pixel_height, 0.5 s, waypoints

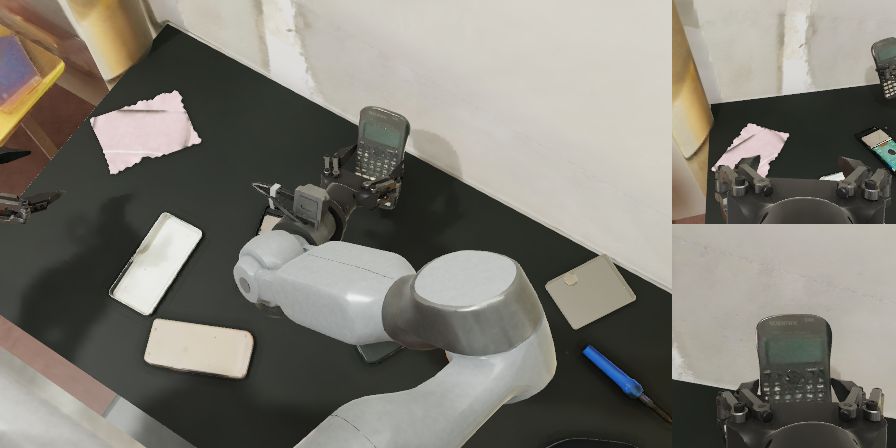R 68 986 513, 47 43 77, 88 -18 -44, 83. L -414 893 436, 61 59 53, 68 -4 -73, 89. Camera 1117, 0 93 37, 100 0 0

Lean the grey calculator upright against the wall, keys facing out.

R372138114532508505479
